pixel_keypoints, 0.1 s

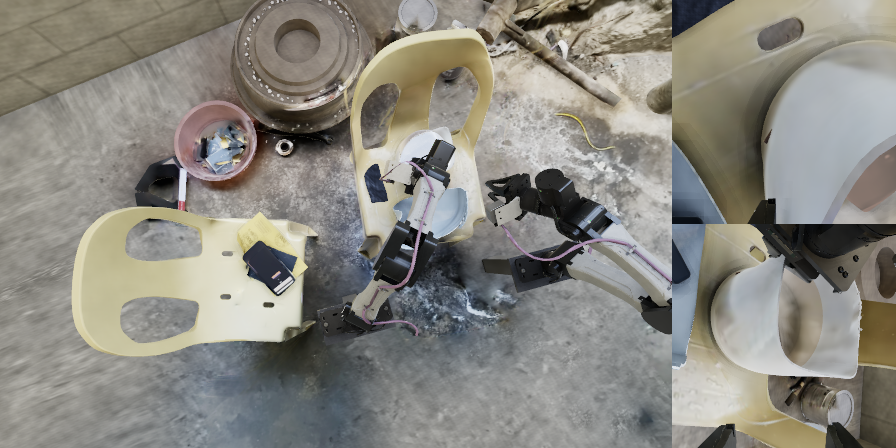R 396 -88 1111, -60 -29 74, -37 -72 -59, 31. L 226 -140 1290, -6 -15 99, 20 -97 -14, 6. Camera 1388, 0 -8 -100

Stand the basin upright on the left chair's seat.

R699467500657462502653435498 L587433510577419508574439509
